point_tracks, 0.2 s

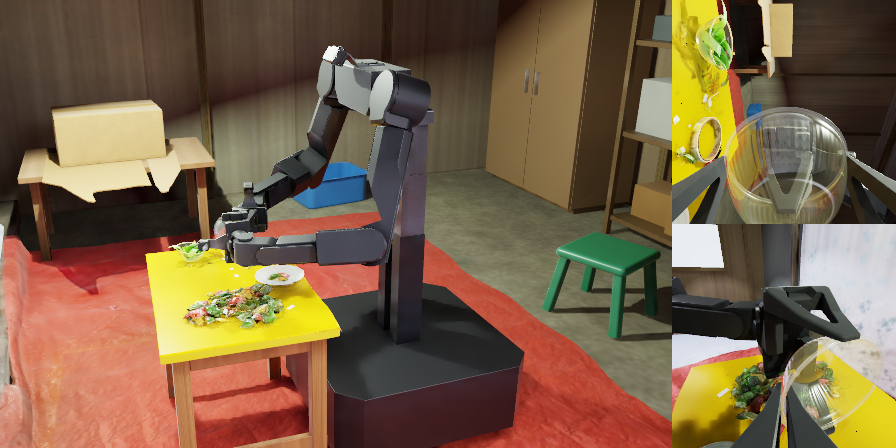R -250 12 1854, -2 32 -95, -100 0 2, 4. L -286 17 1839, -35 -29 89, -1 -95 -31, 89. Base. Camera 807, 0 -94 -34
0: (251.6, 215.0, 1.968)
1: (249.6, 228.2, 1.854)
2: (241.1, 228.2, 1.854)
10: (241.3, 244.3, 1.732)
11: (230.3, 211.3, 1.822)
12: (232.9, 249.1, 1.856)
base: (0.000, 0.000, 0.000)

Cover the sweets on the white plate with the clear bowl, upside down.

0: (251.6, 215.0, 1.968)
1: (249.0, 228.2, 1.854)
2: (241.8, 228.2, 1.854)
10: (241.3, 244.2, 1.732)
11: (230.4, 212.7, 1.823)
12: (232.8, 247.7, 1.855)
